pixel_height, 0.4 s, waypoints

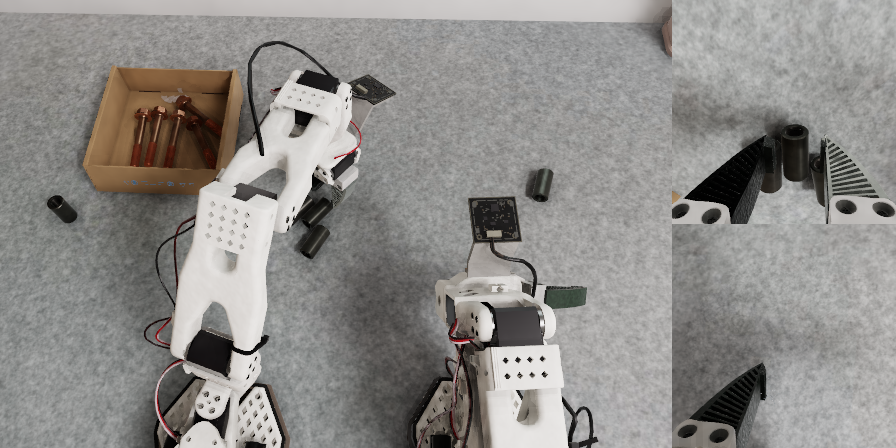R 124 521 182, -2 88 48, 100 2 1, 111. L -16 530 299, -1 100 -4, 74 -2 -67, 27. Camera 566, -1 90 44, 100 2 0

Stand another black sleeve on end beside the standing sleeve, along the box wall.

L330203014497500501496
